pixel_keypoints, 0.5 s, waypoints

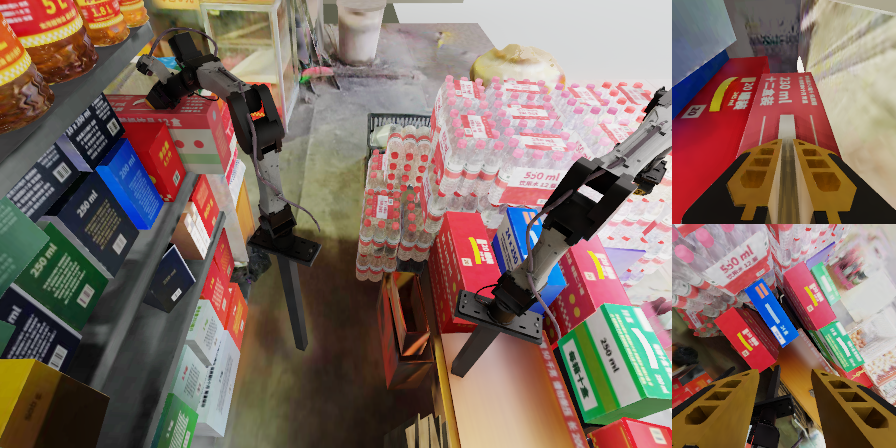R 660 -95 826, 20 42 89, 79 46 -40, 51. L -518 -345 983, -91 26 31, 2 -74 68, 8. Camera 1250, 0 -66 -75

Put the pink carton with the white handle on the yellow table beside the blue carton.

R809394500765431498794448502 L356275466320295454318302461
